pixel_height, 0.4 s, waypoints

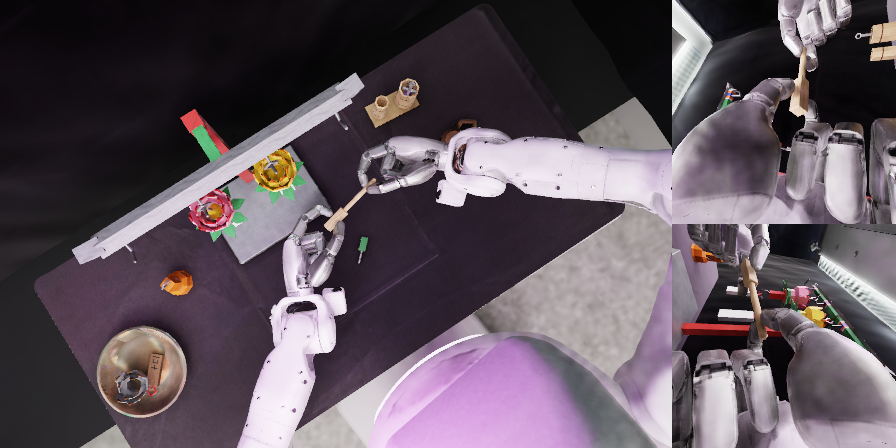R 57 847 136, -77 3 -63, 50 -58 -64, 5, tips -44 -87 190, -42 -98 190, -27 -77 97, -7 -80 91, 11 -88 81. L 0 864 76, 70 -16 70, -55 50 67, 20, tips -47 80 192, -46 110 192, -27 77 97, -6 80 92, 12 87 83. Camera 1045, 0 100 8, 100 0 0

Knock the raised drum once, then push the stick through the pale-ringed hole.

R366186197500500500495t500500500m500500500 L334220181500500500480t502504498i502495498r500500500
